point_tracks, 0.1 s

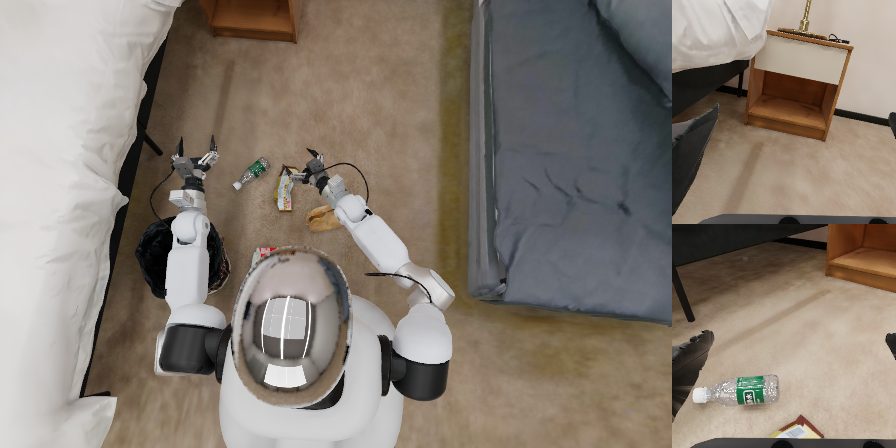R -143 -236 1269, -65 -65 39, 76 -59 26, 101. L -432 -276 1151, -1 -97 25, 99 -5 -14, 101. Camera 1438, 1 -29 -96
0: (316.3, 176.5, 1.222)
1: (280.5, 165.3, 1.253)
2: (308.2, 146.2, 1.285)
10: (194.6, 171.6, 1.120)
11: (216.0, 134.2, 1.142)
12: (179.8, 137.5, 1.159)

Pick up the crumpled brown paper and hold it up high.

0: (299.7, 183.6, 1.236)
1: (264.6, 187.2, 1.280)
2: (282.2, 158.3, 1.300)
